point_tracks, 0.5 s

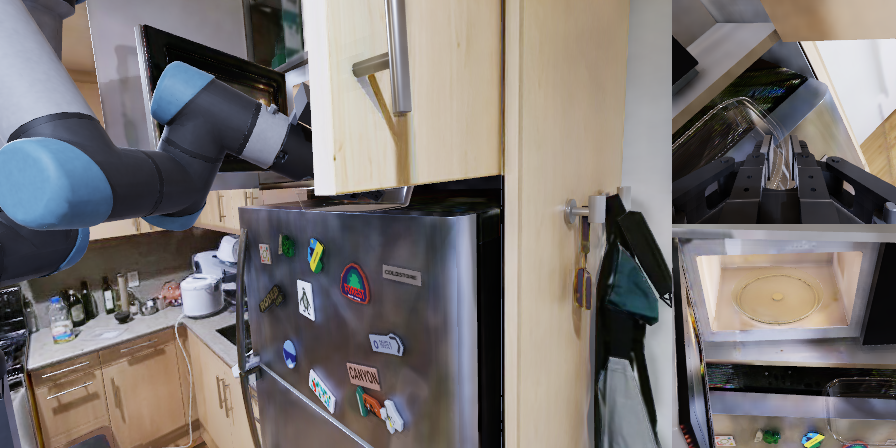R 52 -55 516, 84 35 41, 15 59 -80, 15. Camera -3, -6 -99 -13
0: (300.7, 154.4, 0.466)
1: (367.7, 182.6, 0.530)
2: (372.9, 194.1, 0.502)

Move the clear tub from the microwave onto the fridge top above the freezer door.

0: (305.8, 156.9, 0.471)
1: (372.7, 186.9, 0.528)
2: (375.9, 193.6, 0.512)
